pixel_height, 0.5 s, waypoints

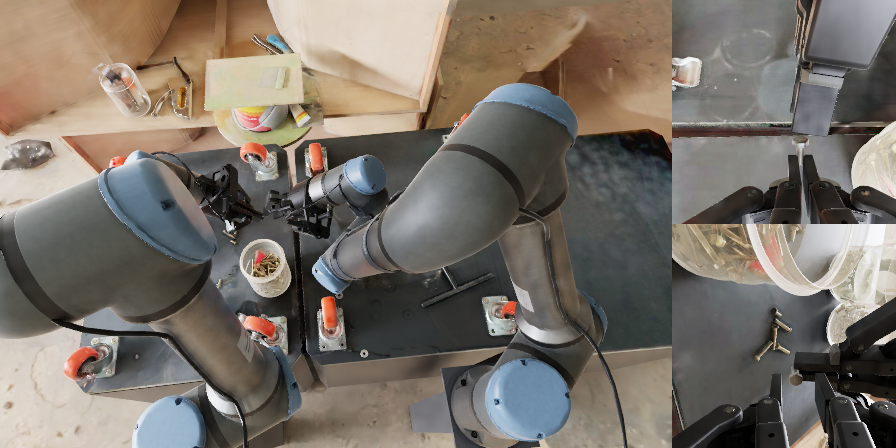R -167 916 467, -71 70 9, -70 -71 -7, 25. L -207 941 468, 61 79 6, 10 0 -100, 5. Camera 1074, -2 90 43, 100 2 0

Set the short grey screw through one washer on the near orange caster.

R268215145500500500499 L257217133500500500495
